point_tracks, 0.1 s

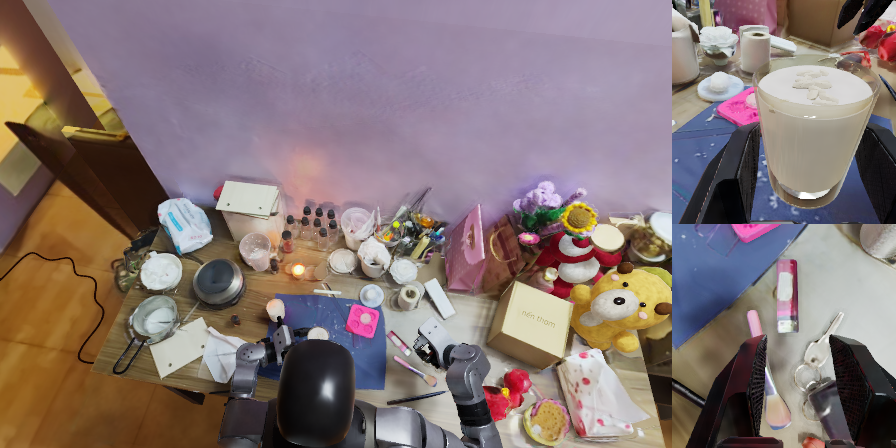R 212 302 976, -39 9 92, 75 -55 37, 33. L -43 290 988, 95 -15 27, 29 76 -59, 48. Camera 1080, 1 -54 -84
0: (455.1, 357.5, 0.866)
1: (415.2, 354.3, 0.966)
2: (429.7, 339.8, 0.986)
10: (270.7, 352.5, 0.955)
11: (322.4, 353.7, 0.968)
12: (315.2, 328.4, 1.007)

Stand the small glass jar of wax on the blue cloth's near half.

0: (455.0, 357.5, 0.866)
1: (415.2, 354.3, 0.966)
2: (429.7, 339.7, 0.986)
10: (271.9, 356.0, 0.955)
11: (322.2, 352.9, 0.975)
12: (318.3, 337.6, 0.997)
